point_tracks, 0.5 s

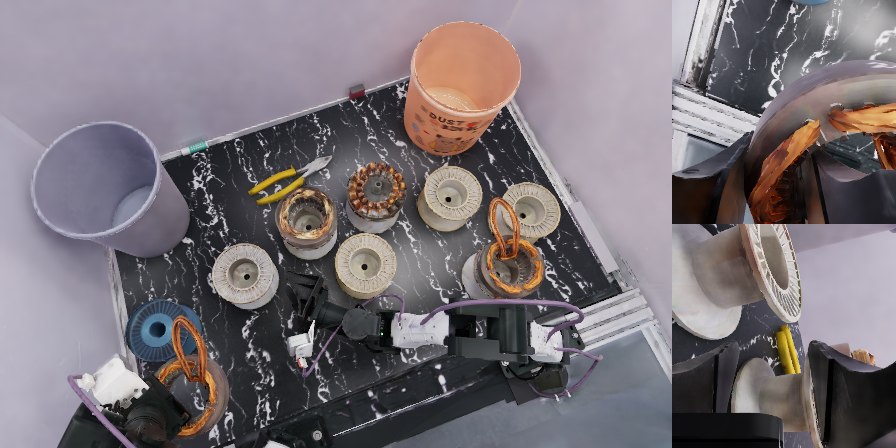R -101 137 953, -94 -31 16, 8 -64 -77, 53. L -293 325 756, -29 -2 96, 74 -64 21, 35. Camera 1045, 0 -31 -95
0: (341.3, 305.4, 0.934)
1: (289.6, 295.5, 0.981)
2: (289.5, 277.8, 0.925)
10: (160.2, 447.4, 0.641)
11: (179.6, 400.2, 0.761)
12: (153.4, 423.7, 0.750)

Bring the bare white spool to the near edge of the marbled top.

0: (339.0, 306.0, 0.929)
1: (286.0, 296.3, 0.971)
2: (286.7, 279.1, 0.915)
10: (160.1, 447.5, 0.641)
11: (171.3, 407.7, 0.758)
12: (161.9, 416.2, 0.753)
